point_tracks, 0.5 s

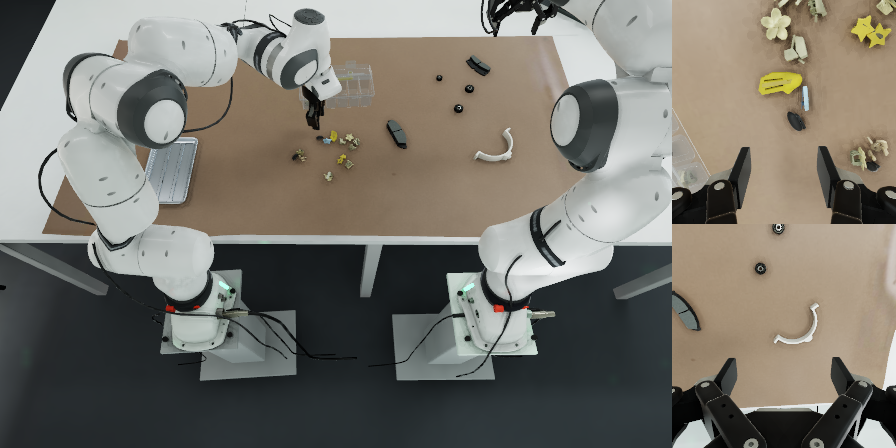R 430 -459 934, 8 49 87, 100 0 -9, 87. L -54 -314 1166, 1 43 90, -24 88 -41, 53. Camera 987, -2 -43 -90
0: (531.6, -16.8, 0.830)
1: (490.8, 35.3, 0.939)
2: (536.5, 33.4, 0.929)
10: (315.8, 90.6, 1.058)
11: (315.0, 129.4, 1.151)
12: (321.3, 110.9, 1.181)

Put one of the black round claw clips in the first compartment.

0: (531.6, -16.8, 0.830)
1: (490.6, 35.3, 0.939)
2: (536.7, 33.4, 0.929)
10: (315.1, 98.0, 1.068)
11: (314.9, 136.1, 1.161)
12: (320.2, 117.3, 1.192)
